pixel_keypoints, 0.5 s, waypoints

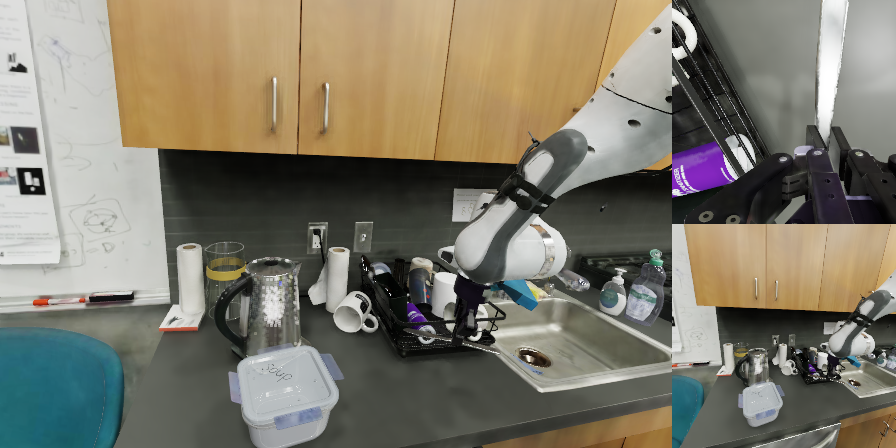R 273 256 734, -11 92 37, -23 34 -91, 11. Camera 670, 6 -96 -26

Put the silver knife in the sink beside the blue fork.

R723608544702666541705674555
